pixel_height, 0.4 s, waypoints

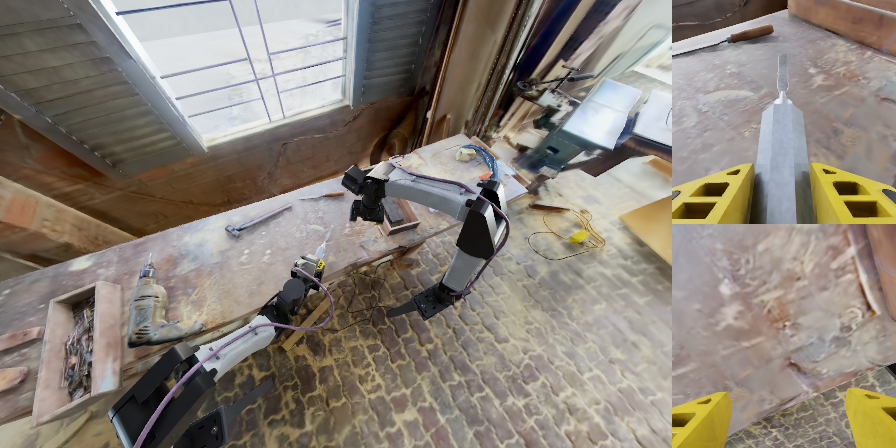R 107 601 359, -1 100 8, 99 2 -12, 62. L -72 653 222, 34 30 89, 93 0 -36, 29. Camera 724, 0 87 50, 100 0 0

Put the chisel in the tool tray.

R323238119490532500499 L316261071500500500471
